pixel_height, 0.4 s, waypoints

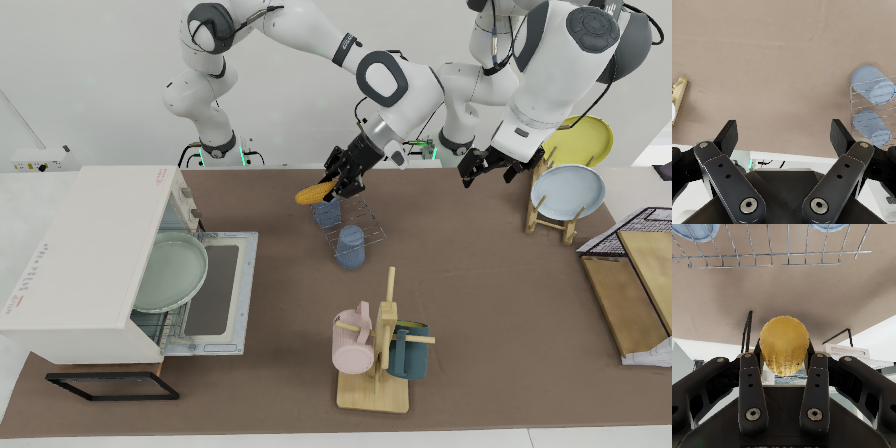R -17 674 611, -66 71 -25, 35 0 -94, 41. L 316 568 544, -4 99 15, -99 -2 -17, 88. Camera 916, 1 80 61, 100 -1 0

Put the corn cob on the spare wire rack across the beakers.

R345193186499497500461 L485182348500500500500
